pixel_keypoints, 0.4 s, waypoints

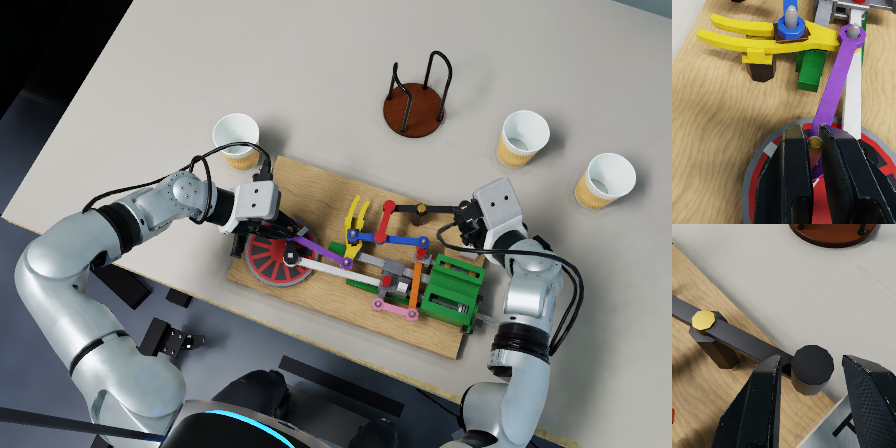R 192 -23 916, -36 -50 78, 89 -42 14, 28. L -64 9 903, 82 28 51, -12 94 -33, 8. Camera 944, 0 -33 -94

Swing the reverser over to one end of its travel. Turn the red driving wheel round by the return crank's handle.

R678542500615488499645466500 L375504490450552490452529489
